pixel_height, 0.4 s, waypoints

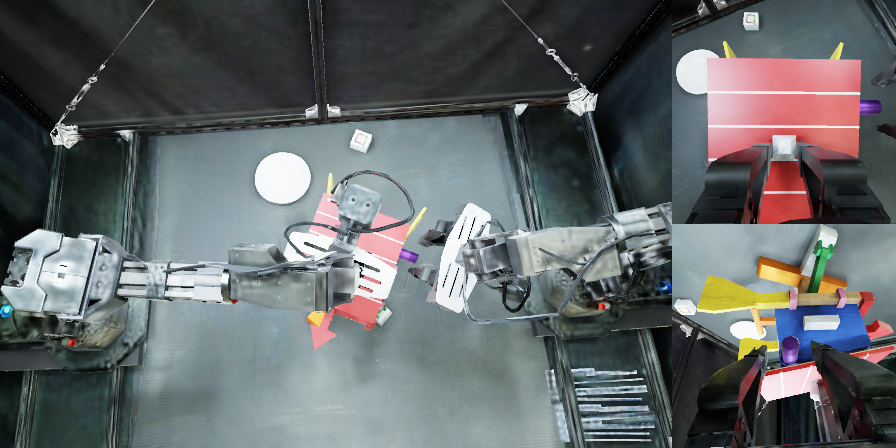R 122 738 194, -40 89 20, -37 4 -93, 39. L 9 724 190, 17 89 42, 93 -1 -36, 20. Camera 981, -1 95 32, 100 1 0

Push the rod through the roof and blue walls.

R440243291484507492528 L348257257500500501481
